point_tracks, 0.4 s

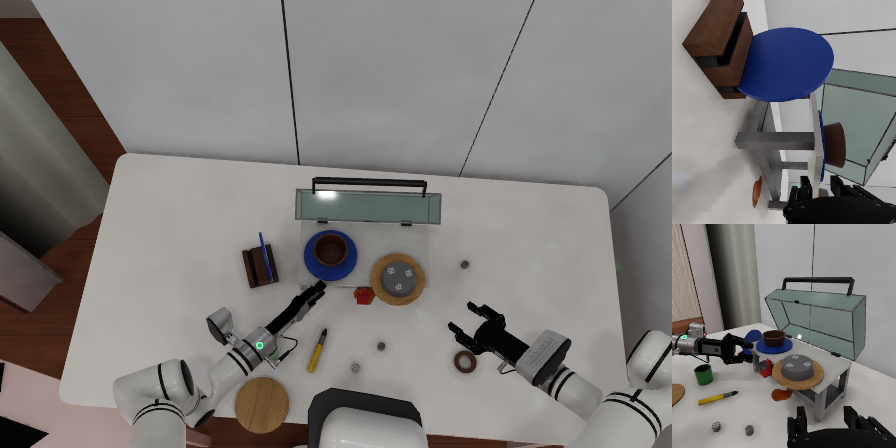R 249 183 1156, -64 -42 64, 71 -65 28, 50. L -36 137 1223, 70 -59 41, 11 -48 -87, 30. Camera 1284, 1 -39 -92
0: (516.7, 353.5, 1.079)
1: (453.0, 331.3, 1.146)
2: (476.5, 306.2, 1.166)
10: (275.0, 329.6, 1.174)
11: (319.4, 286.2, 1.201)
12: (317.4, 295.6, 1.245)

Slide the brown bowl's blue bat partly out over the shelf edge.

0: (516.6, 353.6, 1.080)
1: (452.9, 331.5, 1.146)
2: (476.6, 306.2, 1.166)
10: (286.0, 320.1, 1.186)
11: (329.7, 277.3, 1.213)
12: (327.4, 286.9, 1.257)
